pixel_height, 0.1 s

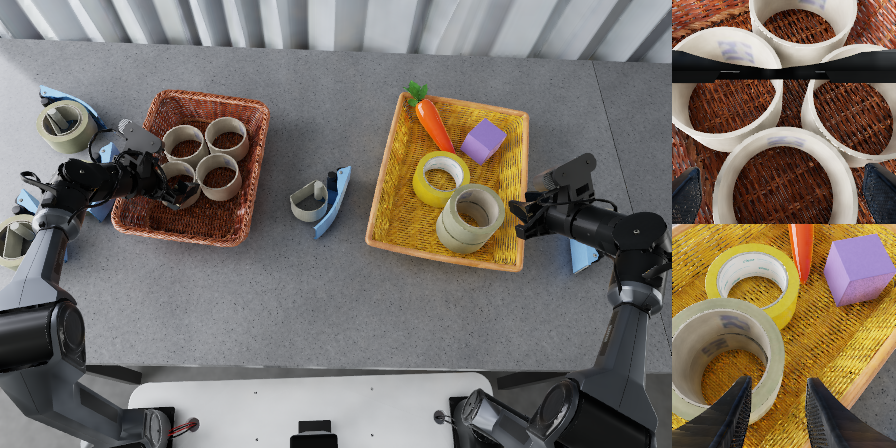R 349 703 354, -34 72 61, 87 0 48, 29. L -282 797 446, 35 76 54, 84 0 -55, 94. Camera 868, 4 92 40, 100 -4 0

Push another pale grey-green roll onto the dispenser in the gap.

R514195157499494500505 L170171089500500500501
